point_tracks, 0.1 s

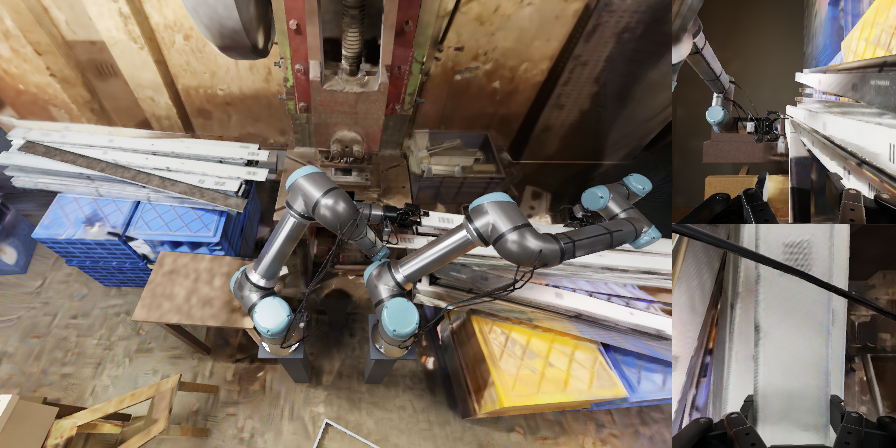R 926 44 1273, -10 55 83, 7 -82 56, 69. L 343 -20 1246, 99 10 5, -10 58 81, 58. Camera 1208, -1 -57 -82
0: (592.8, 217.9, 1.174)
1: (573.7, 244.9, 1.248)
2: (566.0, 225.9, 1.298)
10: (394.0, 215.7, 1.240)
11: (421.3, 224.8, 1.277)
12: (427.8, 212.8, 1.214)

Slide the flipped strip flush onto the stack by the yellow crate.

0: (593.1, 217.3, 1.173)
1: (572.4, 240.0, 1.259)
2: (568.1, 229.6, 1.286)
10: (384.6, 214.3, 1.238)
11: (412.6, 226.1, 1.266)
12: (417.9, 208.7, 1.222)
